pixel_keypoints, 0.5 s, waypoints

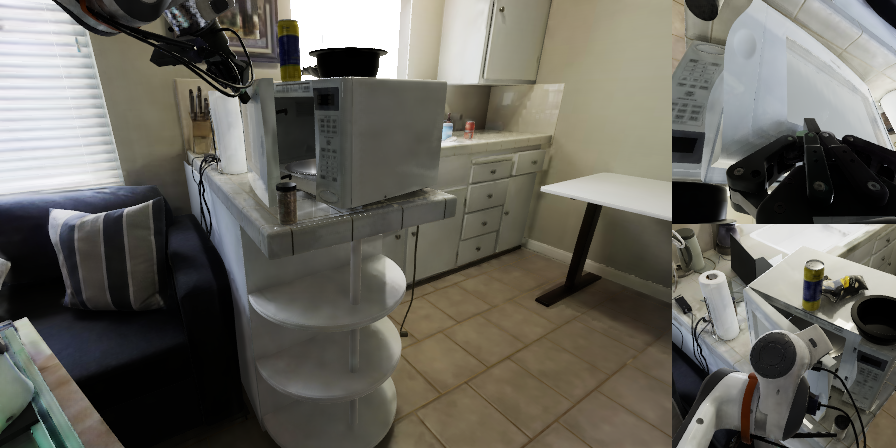R -216 -299 774, 33 56 76, -84 -19 50, 1. Camera 271, -1 -93 -36

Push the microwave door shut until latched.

R419240562449306556445306552
